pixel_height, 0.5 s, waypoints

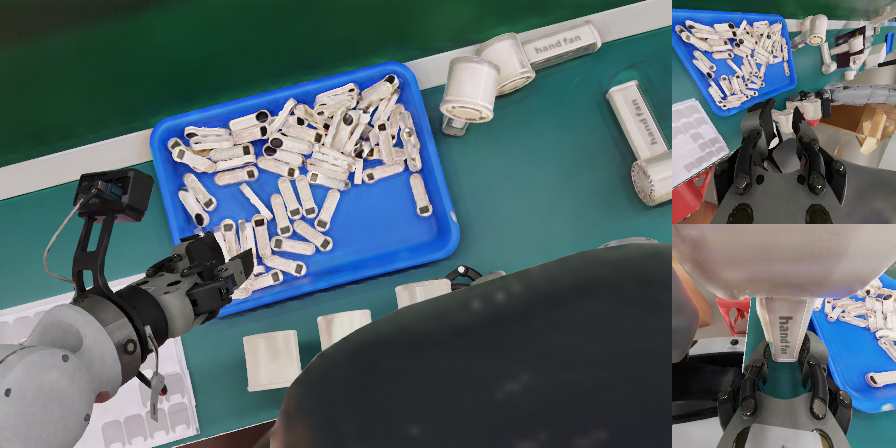R 90 973 54, -97 23 -12, -12 -1 99, 39. L -95 762 92, 54 70 48, 81 -59 -4, 21. Camera 1022, 0 99 17, 100 0 0

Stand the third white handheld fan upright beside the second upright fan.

R412322035500500500461 L232262260500500500501
